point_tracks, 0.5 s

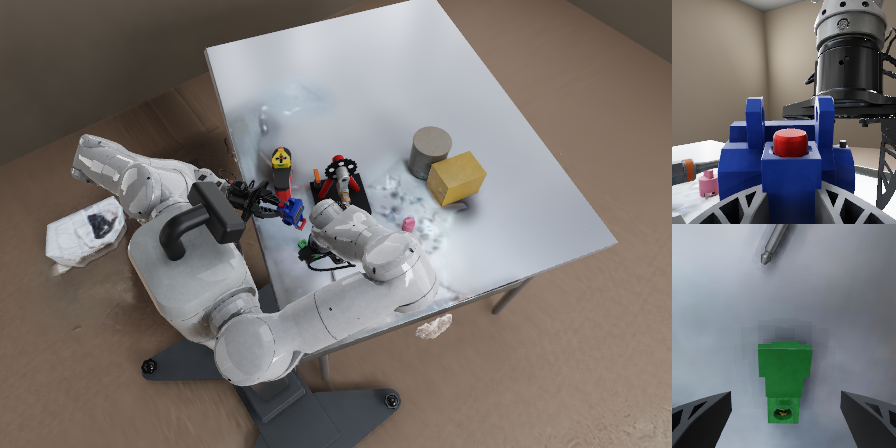R -60 67 1251, -20 29 94, -74 59 -34, 59. L -156 -41 1256, 92 27 -30, -38 82 -43, 25. Camera 1199, 0 -51 -86
0: (322.0, 236.3, 1.139)
1: (325.3, 239.2, 1.265)
2: (304.5, 256.0, 1.238)
10: (245.9, 199.2, 1.292)
11: (278.1, 216.1, 1.247)
12: (284.9, 203.5, 1.266)

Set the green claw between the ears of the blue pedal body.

0: (321.5, 237.6, 1.148)
1: (325.5, 240.6, 1.273)
2: (304.4, 257.4, 1.246)
10: (245.8, 199.0, 1.293)
11: (280.0, 212.0, 1.253)
12: (283.0, 206.4, 1.261)
